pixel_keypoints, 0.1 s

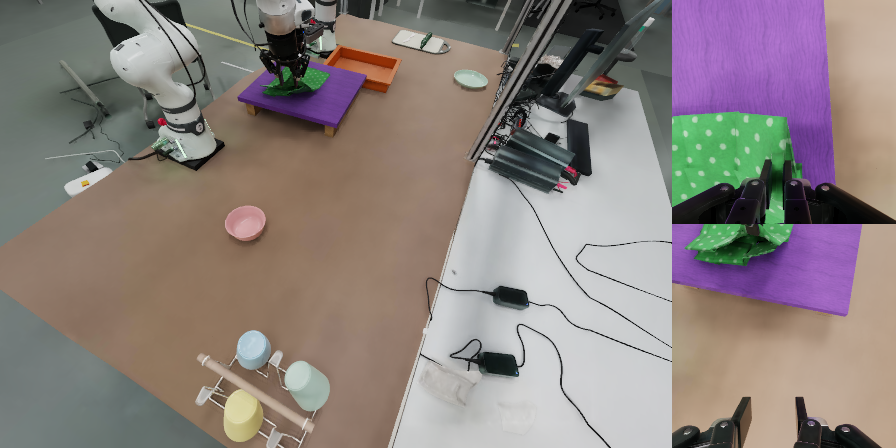R -144 -433 847, -3 31 95, 99 14 -2, 40. L -157 -598 1102, -6 63 77, -40 69 -60, 12. Camera 771, 6 -57 -82

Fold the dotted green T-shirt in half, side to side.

R447235500444287500462291500 L466188496464245495467243489
